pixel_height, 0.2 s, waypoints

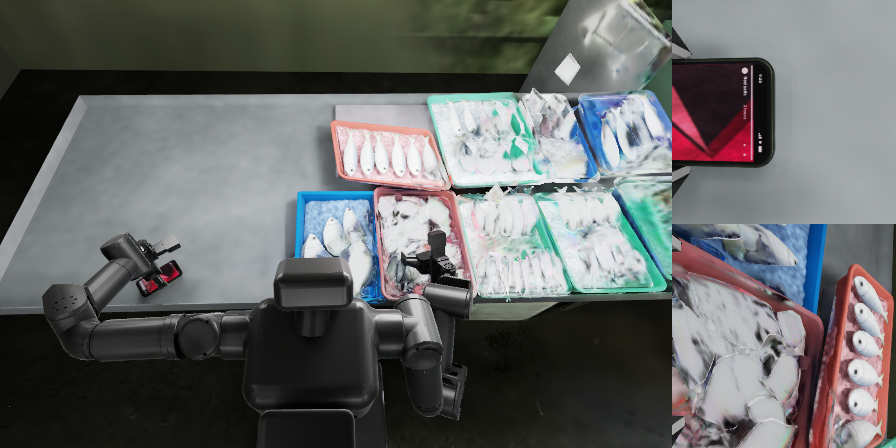R 289 1079 538, -23 59 77, 96 2 27, 107. L -612 1203 474, 0 100 -1, 63 -1 -78, 74. Camera 1248, 1 86 51, 100 -2 0

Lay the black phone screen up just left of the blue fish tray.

L168274066502492500481
